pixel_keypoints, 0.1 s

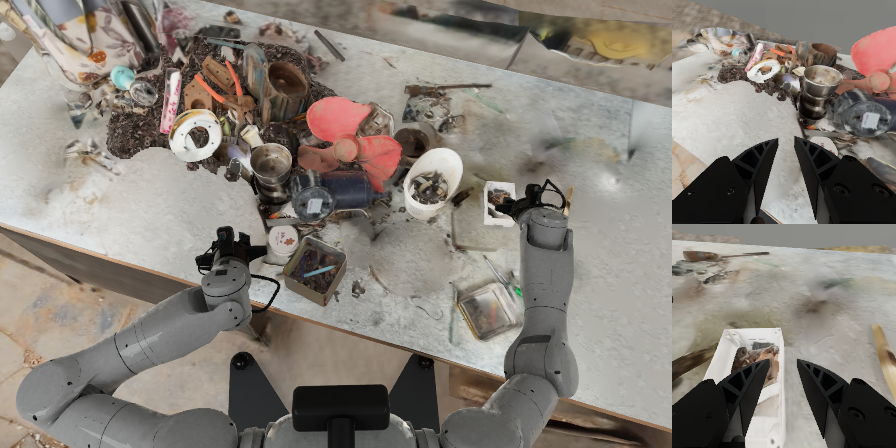R 491 -56 1341, 8 -34 94, 99 11 -4, 35. L -232 31 1123, -14 -41 90, 98 -16 8, 30. Camera 1219, 1 -43 -90

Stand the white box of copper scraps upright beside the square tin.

R690492502674470502681471503 L397557500412517500388523500
